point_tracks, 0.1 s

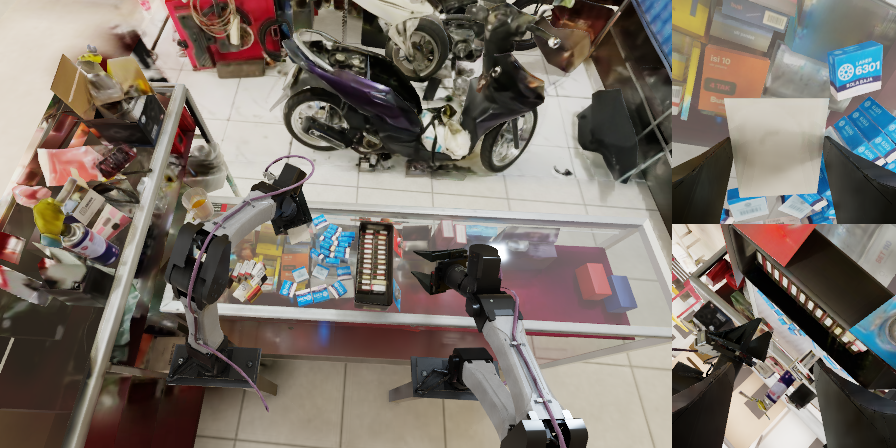R 214 99 915, -38 -29 88, -3 95 30, 55. L -117 8 1052, 6 13 99, 94 -35 -1, 62. Camera 1003, 1 -47 -88
0: (450.0, 283.0, 0.810)
1: (420.5, 249.0, 0.904)
2: (417.7, 275.9, 0.926)
10: (288.6, 220.7, 0.934)
11: (309.3, 221.8, 1.052)
12: (283.4, 231.3, 1.053)

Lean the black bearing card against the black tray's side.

0: (450.0, 282.9, 0.810)
1: (420.5, 248.9, 0.903)
2: (417.7, 276.0, 0.926)
10: (291.5, 210.4, 0.890)
11: (314.0, 213.0, 1.001)
12: (302.0, 219.9, 1.009)
